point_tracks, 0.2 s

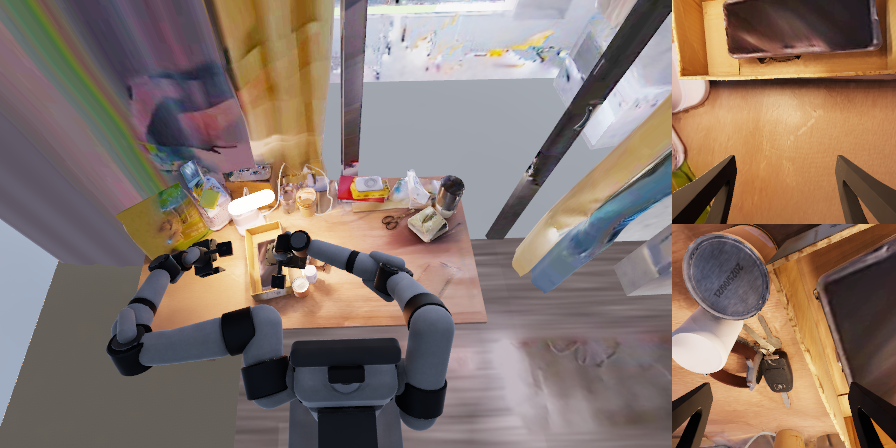R -152 129 1355, 12 38 92, -98 -9 17, 86. L -372 118 1308, 38 19 90, 20 94 -29, 62. Camera 1344, -2 -51 -86
0: (281.8, 251.3, 1.245)
1: (306.1, 264.3, 1.346)
2: (275.5, 260.9, 1.364)
10: (195.0, 255.8, 1.199)
11: (222.3, 272.8, 1.296)
12: (219.3, 248.2, 1.319)

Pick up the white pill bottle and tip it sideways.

0: (286.8, 250.6, 1.244)
1: (310.5, 265.6, 1.342)
2: (280.4, 260.3, 1.364)
10: (195.0, 255.8, 1.199)
11: (222.3, 272.9, 1.296)
12: (219.3, 248.1, 1.320)
